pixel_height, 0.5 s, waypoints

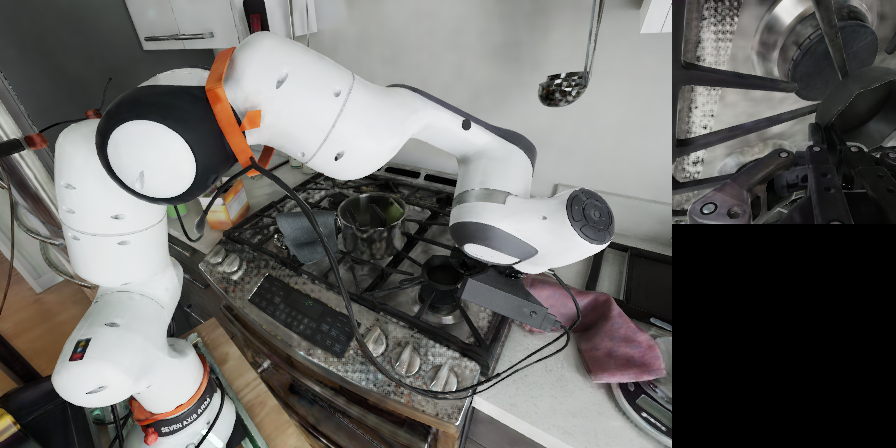R 227 506 523, -13 79 60, -90 -35 27, 7. Camera 583, -6 56 83, 99 10 0

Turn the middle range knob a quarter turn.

R465268090499501501520
